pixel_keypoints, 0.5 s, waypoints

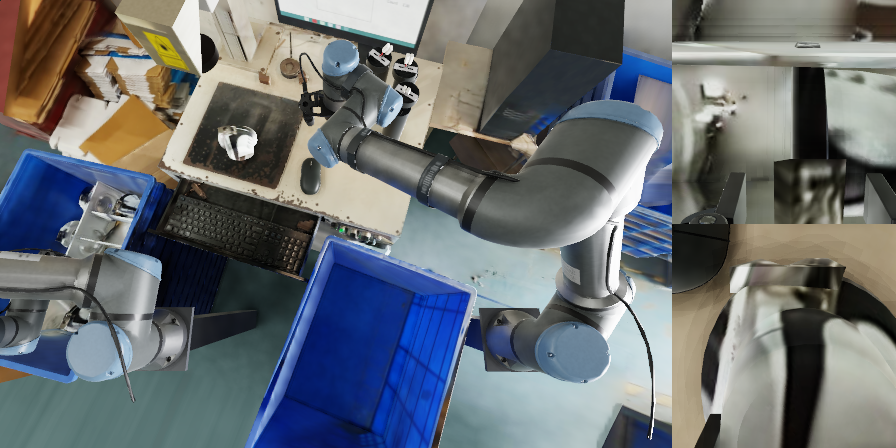R 0 -266 915, -3 26 97, -13 -96 25, 75. L -905 214 1063, 0 25 97, 98 21 -5, 52. Camera 868, 0 -24 -97

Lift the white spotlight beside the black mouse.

R501330487501379494499356483 L214587490257593491235586492
